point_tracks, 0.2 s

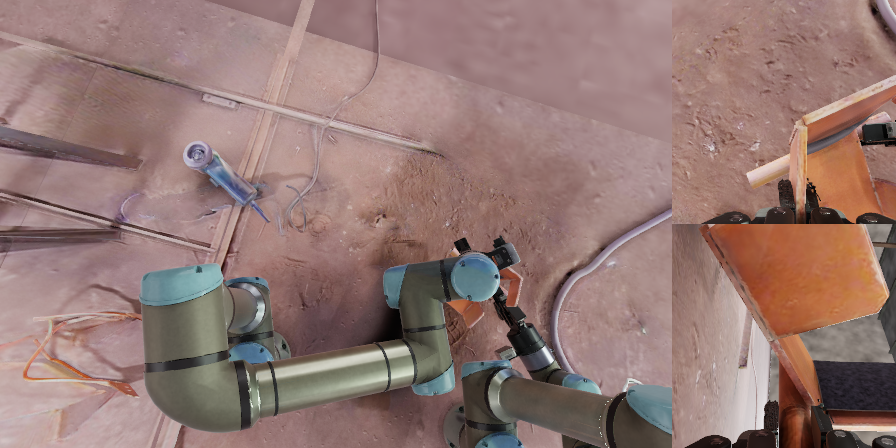R 430 179 1129, -49 -86 14, -3 -15 -99, 21. L 318 93 980, 30 1 95, 42 90 -15, 6. Camera 1239, 0 -18 -98
0: (520.4, 330.8, 1.112)
1: (493.3, 290.6, 1.149)
2: (498.5, 290.7, 1.109)
10: (472.8, 268.1, 0.865)
11: (475.2, 268.8, 0.978)
12: (469.9, 258.5, 0.982)

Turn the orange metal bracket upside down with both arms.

0: (520.6, 330.7, 1.110)
1: (496.1, 290.2, 1.128)
2: (497.8, 291.4, 1.109)
10: (466.1, 285.2, 0.859)
11: (466.6, 278.8, 0.974)
12: (462.7, 270.8, 0.975)
